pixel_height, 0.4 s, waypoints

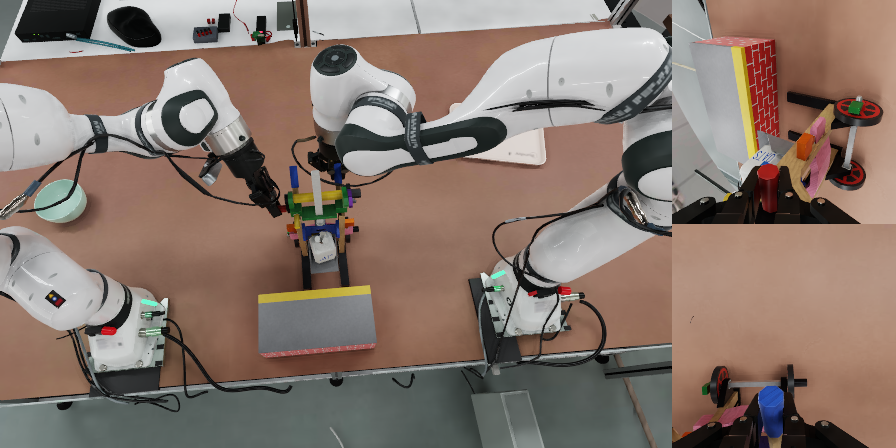R -6 792 501, 1 100 4, 100 -1 9, 19. L -150 801 411, 39 80 -45, -6 51 86, 17. Camera 1050, -1 91 42, 100 1 0

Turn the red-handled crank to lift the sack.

R339173254501500500481 L275202252500500500483
